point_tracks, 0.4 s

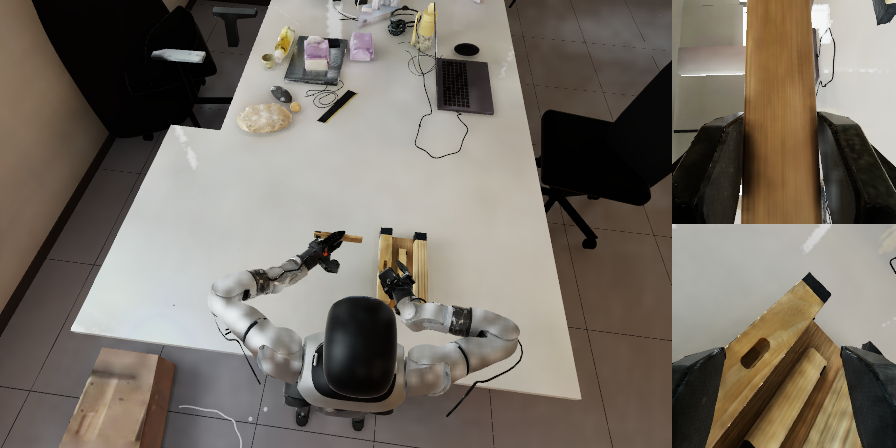R 147 119 1013, -19 -54 82, 75 -62 -23, 48. L 16 34 1031, 77 -52 36, -5 52 85, 26. Camera 1057, 3 -52 -86
0: (406.0, 299.7, 0.915)
1: (380.8, 275.8, 1.021)
2: (400.5, 260.8, 1.006)
10: (306.8, 260.8, 0.988)
11: (341.4, 240.4, 1.051)
12: (342.4, 232.1, 1.012)

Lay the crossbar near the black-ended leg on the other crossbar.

0: (412.1, 298.7, 0.919)
1: (384.8, 273.3, 1.021)
2: (399.9, 255.7, 0.993)
10: (312.6, 261.6, 0.987)
11: (347.2, 238.8, 1.039)
12: (347.7, 235.2, 1.022)
